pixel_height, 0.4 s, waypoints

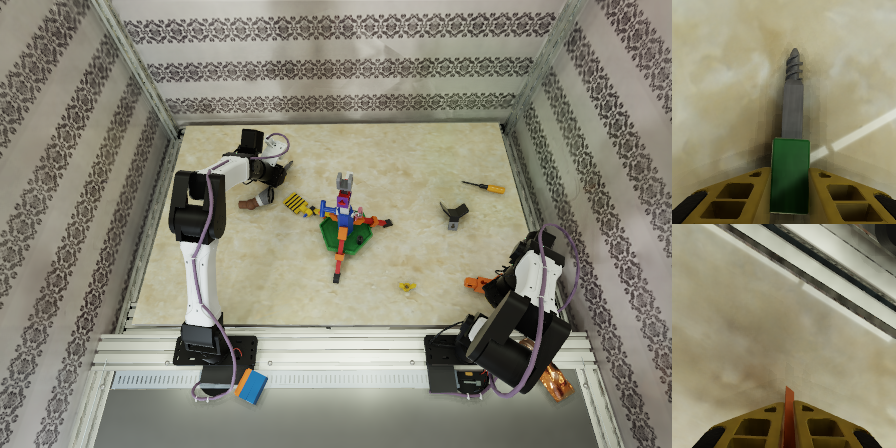R 382 916 291, 1 100 0, -88 1 -48, 4. L -209 942 705, 28 83 48, 87 -1 -49, 19. Camera 966, -2 87 49, 100 2 0

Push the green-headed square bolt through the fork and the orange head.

R496298049500501501496 L276171046499500500481
